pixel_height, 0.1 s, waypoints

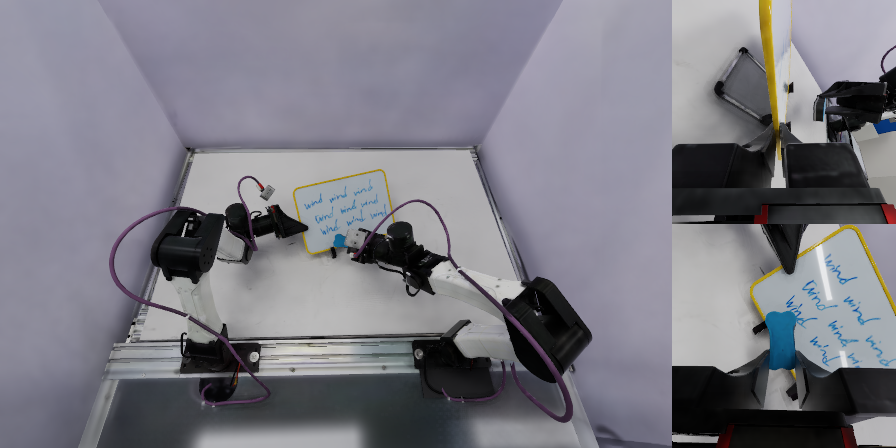R 55 746 390, -79 42 45, 24 -46 85, 33. L -96 770 465, 92 6 38, 28 -78 -57, 6. Camera 853, 0 85 52, 100 -1 0

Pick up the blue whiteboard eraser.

R345235123518452498490 L303226083500500500494
